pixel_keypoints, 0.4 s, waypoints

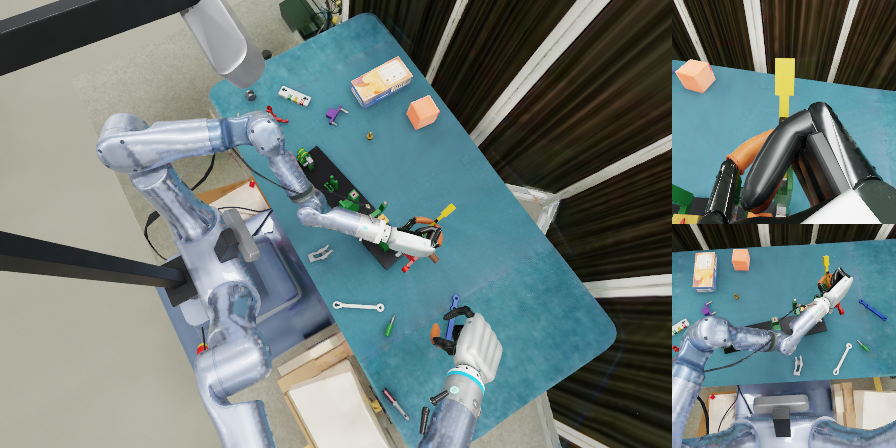R 208 195 662, -52 -41 74, 80 -55 26, 18, tips -35 96 111, -58 112 138, -43 77 79, -57 76 66, -73 78 56. L 247 -2 837, 62 -44 65, 69 71 -18, 7, tips 10 98 111, 34 113 138, 30 83 80, 44 81 69, 59 84 56. Camera 1051, 0 -24 -97

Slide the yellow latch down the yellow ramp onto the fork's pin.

R657712500596656499612637501t500500499i500500500 L574534504599504505594496503t500500501i500500500
